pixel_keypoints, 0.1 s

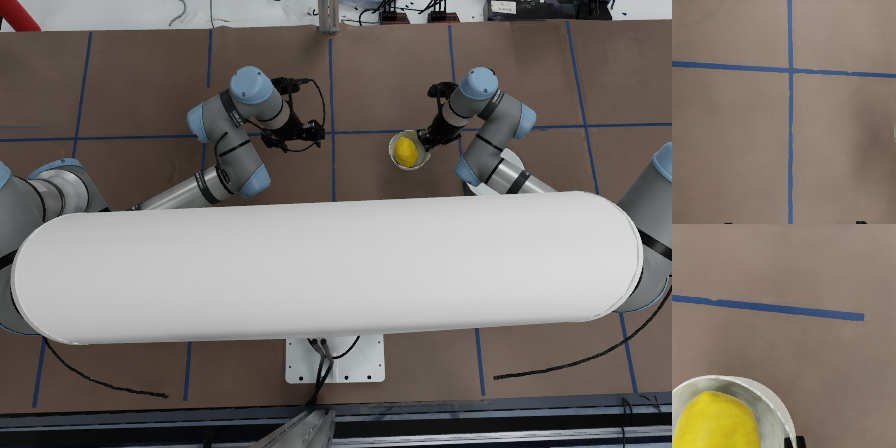R 262 -218 1461, -22 34 92, 96 -7 26, 5. L -85 -198 1326, 29 28 91, 96 -10 -27, 88. Camera 1437, -1 -30 -95

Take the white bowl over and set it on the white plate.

R655356513632389512637388511 L450354500486381501449390499
